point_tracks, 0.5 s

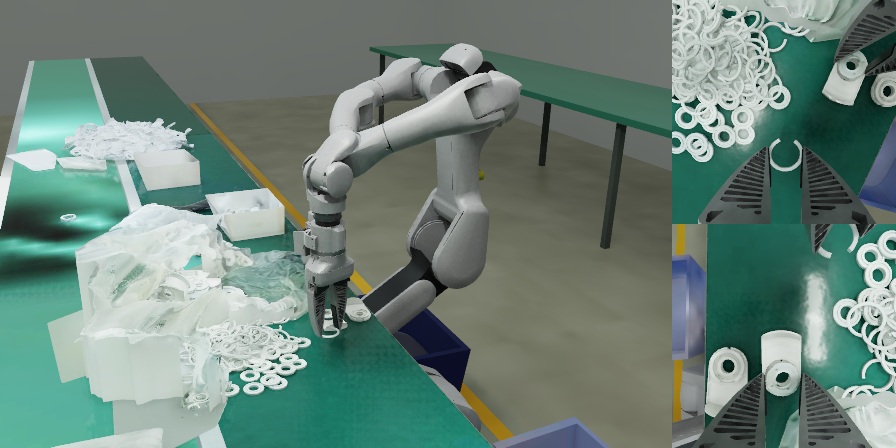R -23 202 1729, 3 97 25, -94 11 -33, 45. L -17 219 1551, 0 94 34, 76 -23 61, 42. Camera 810, 0 -94 -34
0: (325.0, 260.5, 1.698)
1: (339.4, 306.4, 1.739)
2: (313.6, 310.5, 1.718)
10: (327.6, 275.2, 1.510)
11: (339.0, 321.9, 1.570)
12: (316.7, 330.9, 1.532)

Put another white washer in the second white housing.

0: (325.2, 263.9, 1.700)
1: (337.8, 310.0, 1.739)
2: (316.7, 313.6, 1.722)
10: (327.6, 275.2, 1.510)
11: (337.2, 322.6, 1.567)
12: (318.6, 330.2, 1.535)
